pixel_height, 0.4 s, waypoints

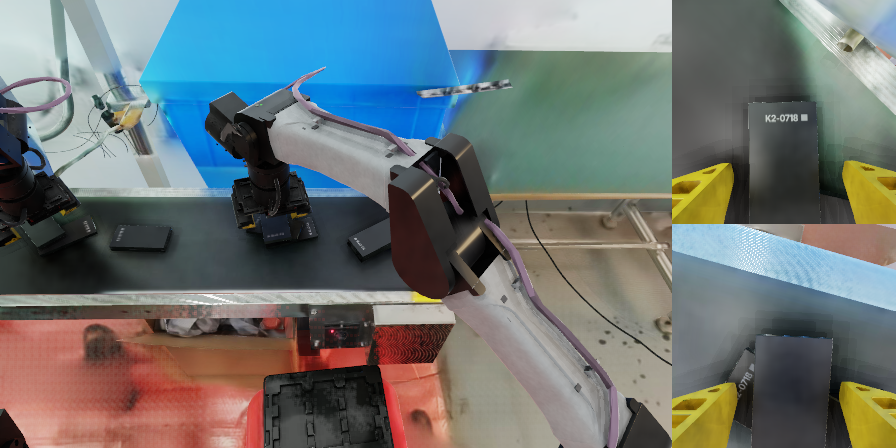R -94 552 455, -7 97 22, 96 0 30, 64. L -479 551 436, -32 92 25, 68 4 73, 68. Camera 577, 2 78 62, 100 -3 0

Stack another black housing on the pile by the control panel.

R273217025500500500501 L040224021498500501501
